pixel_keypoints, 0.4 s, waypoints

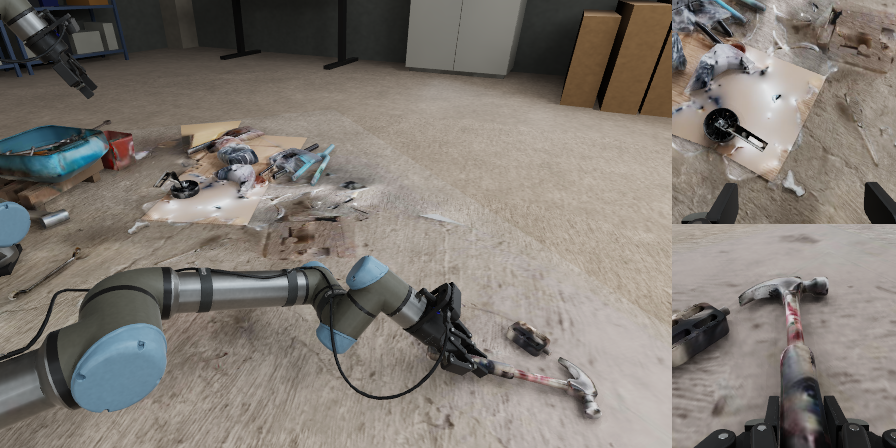R 291 283 823, 79 61 9, -28 48 -83, 35. L -665 -358 1116, 45 65 61, 38 48 -79, 87. Camera 688, 0 -86 -50

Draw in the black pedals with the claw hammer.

R605660493648695497650706532 L221247500258313497261299503
